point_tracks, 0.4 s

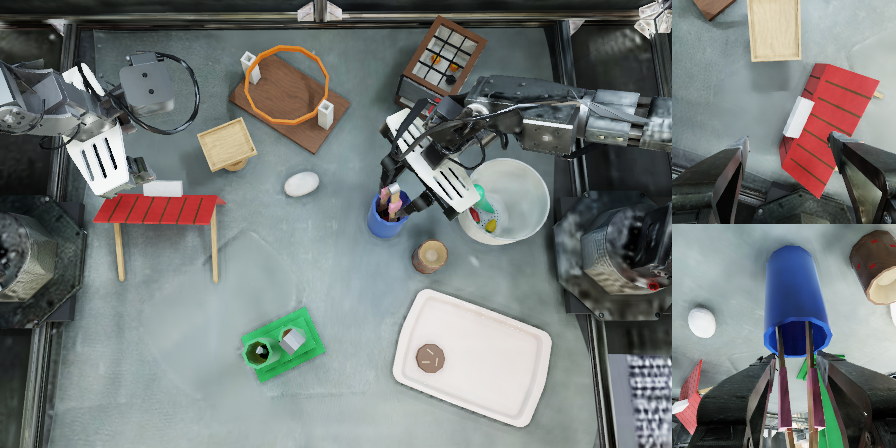R 80 -32 742, -34 41 85, 58 80 -16, 28. L -259 -94 694, 22 11 97, 39 90 -19, 64. Camera 845, 2 -21 -98
0: (435.6, 156.4, 0.640)
1: (383.2, 187.6, 0.746)
2: (403.5, 214.5, 0.738)
10: (74.3, 126.4, 0.578)
11: (148.9, 180.8, 0.686)
12: (128.1, 124.6, 0.702)

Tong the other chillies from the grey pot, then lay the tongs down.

0: (439.3, 150.6, 0.616)
1: (385.2, 184.8, 0.721)
2: (403.7, 209.7, 0.714)
10: (74.5, 126.4, 0.578)
11: (149.1, 181.2, 0.686)
12: (128.0, 124.3, 0.702)
